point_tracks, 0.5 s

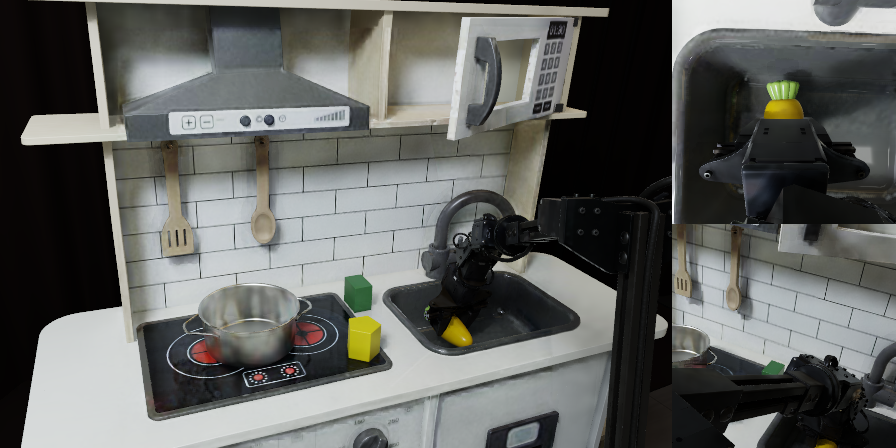R 164 141 803, -17 75 64, 92 -12 38, 33. Camera 398, 3 -93 -36
0: (478.4, 263.4, 0.727)
1: (435.3, 326.6, 0.793)
2: (466.4, 319.5, 0.814)

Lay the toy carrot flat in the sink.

0: (477.1, 275.0, 0.733)
1: (428.8, 338.9, 0.795)
2: (471.1, 329.1, 0.823)
